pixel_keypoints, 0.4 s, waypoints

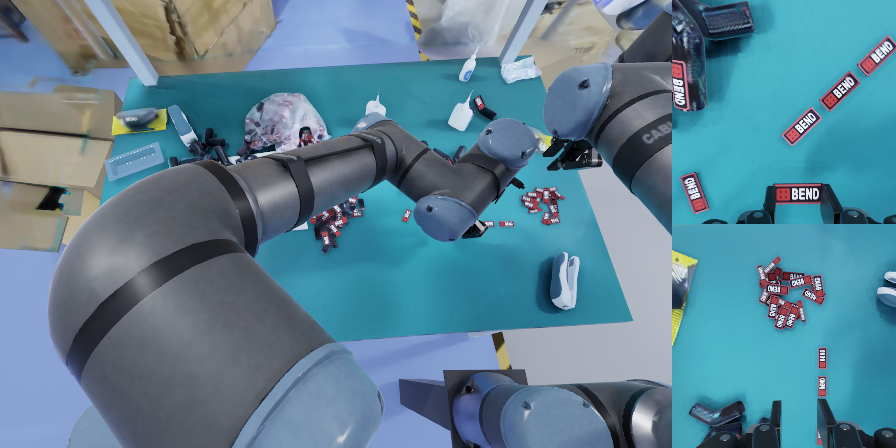R 413 -123 657, -1 39 92, 1 92 -39, 28. L 241 6 769, 0 39 92, 73 63 -27, 33. Camera 761, 0 -39 -92

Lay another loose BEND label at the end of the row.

R760340500713390498719418502 L616457540604493544595493525
